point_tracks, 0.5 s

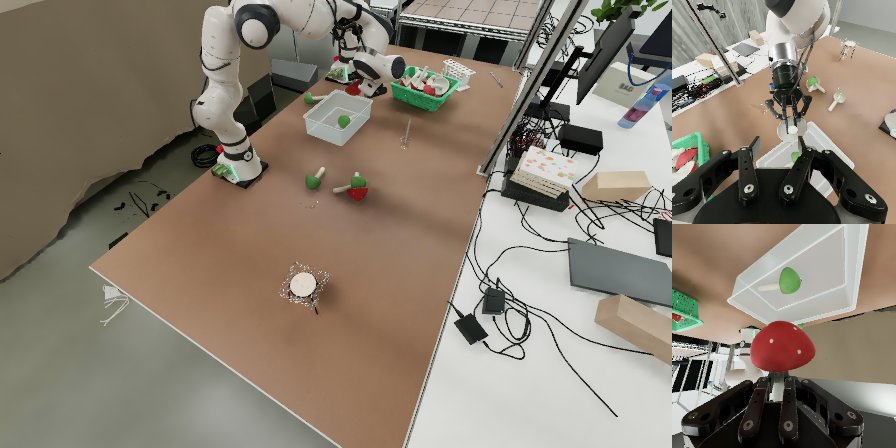R 79 -679 1217, -39 -39 83, -89 39 -24, 19. L 74 -787 1179, 31 92 24, -93 35 -15, 65. Camera 874, -2 -59 -80
0: (366.3, 72.9, 1.117)
1: (357.2, 73.9, 1.221)
2: (349.6, 76.1, 1.212)
10: (344.7, 15.5, 1.149)
11: (344.0, 48.2, 1.172)
12: (361.6, 43.4, 1.185)

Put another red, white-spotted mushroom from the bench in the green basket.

0: (366.3, 72.9, 1.117)
1: (355.4, 74.4, 1.219)
2: (351.5, 75.6, 1.214)
10: (339.7, 16.4, 1.140)
11: (339.6, 48.8, 1.160)
12: (357.5, 43.5, 1.170)
